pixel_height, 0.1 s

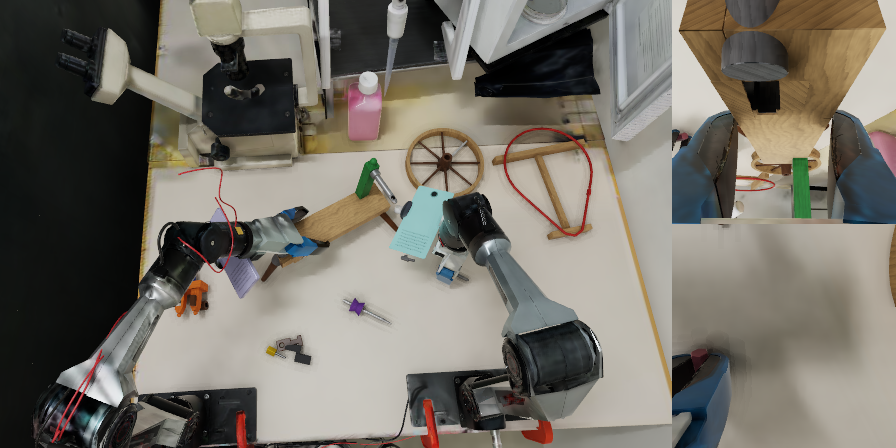R 223 972 227, 1 100 -2, 45 1 90, 12. L -61 879 285, 46 84 29, -52 -1 85, 68. Camera 984, -1 95 32, 100 1 0

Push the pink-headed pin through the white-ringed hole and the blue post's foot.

R451269027498481502488 L312230105500500500463
